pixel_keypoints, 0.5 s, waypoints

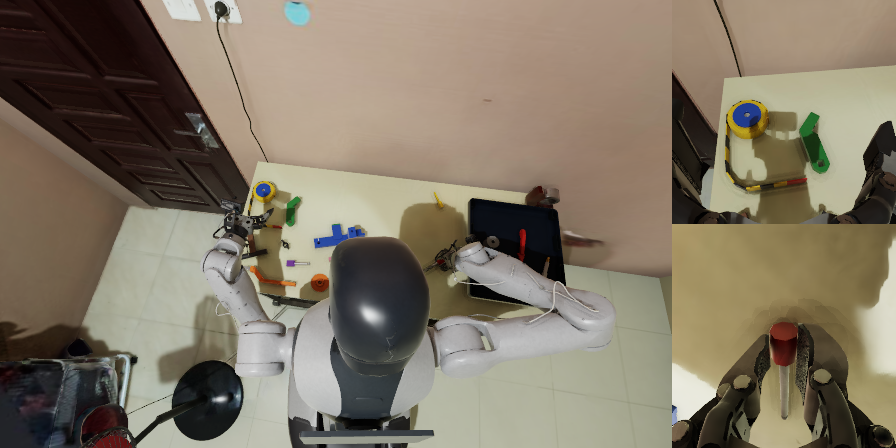R 421 145 1220, -9 11 99, 49 87 -6, 19. L -278 -71 1062, 27 -80 54, 96 25 -11, 121. Camera 1227, -1 -34 -94

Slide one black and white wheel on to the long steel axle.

R620555501602546501609564500 L409516506445485501410468517
